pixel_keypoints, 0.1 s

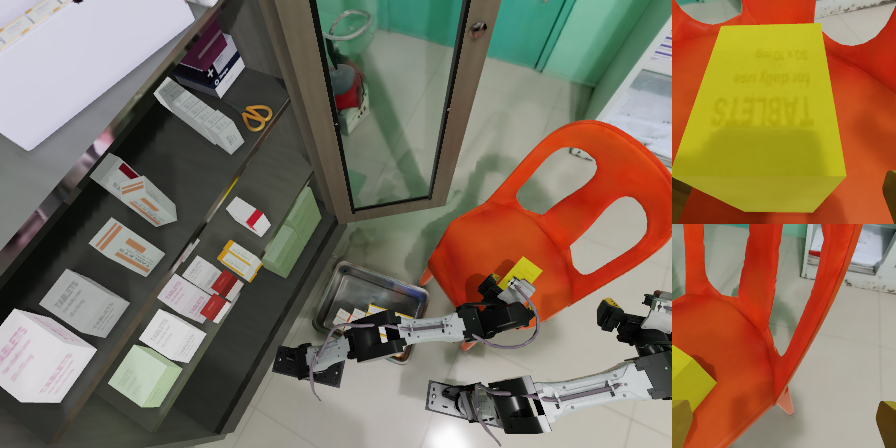R 657 184 881, 28 -53 80, 96 16 -23, 94. L 490 188 1114, 66 -37 65, 69 64 -34, 93. Camera 1257, -11 -39 -91

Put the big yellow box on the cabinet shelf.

R816689500768617500827633500 L660626506697616504659571506
